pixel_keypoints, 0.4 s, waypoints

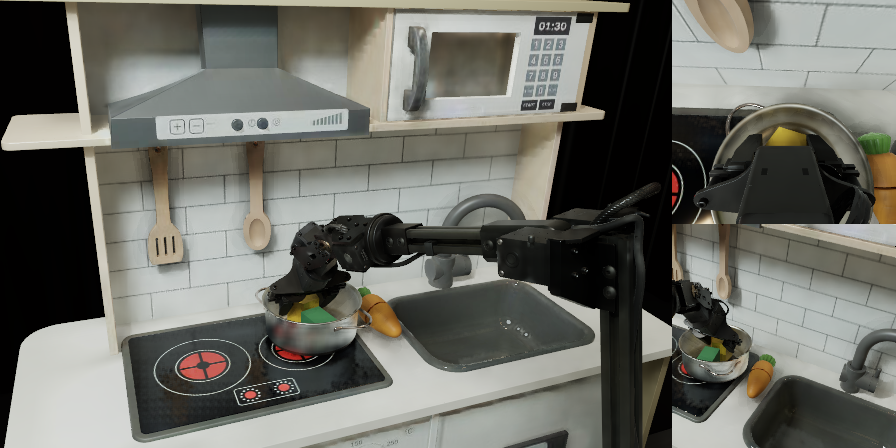R -43 96 760, -27 51 82, 92 -12 38, 38. Camera 476, 3 -93 -38

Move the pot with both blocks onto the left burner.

R490527490439604488492590495
